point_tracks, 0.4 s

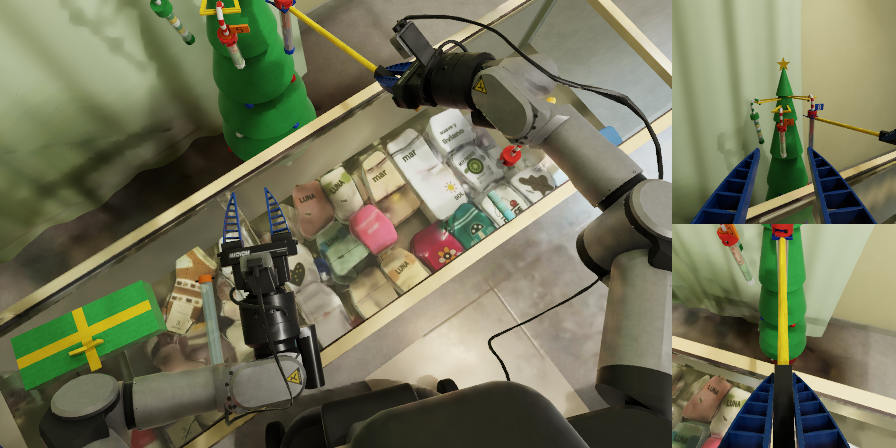R 93 -281 911, -59 -30 75, 63 -75 19, 16. L -135 -40 760, -16 -98 8, 99 -16 4, 47. Camera 910, 0 -25 -97
0: (431.0, 81.2, 0.820)
1: (378.9, 83.2, 0.907)
2: (390.5, 70.0, 0.914)
10: (262.6, 273.7, 0.751)
11: (272.2, 195.6, 0.762)
12: (230.3, 202.3, 0.759)

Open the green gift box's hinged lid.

0: (427.9, 82.0, 0.832)
1: (379.3, 80.9, 0.920)
2: (385.7, 73.7, 0.924)
10: (262.9, 273.7, 0.751)
11: (272.6, 195.5, 0.762)
12: (230.1, 202.4, 0.759)
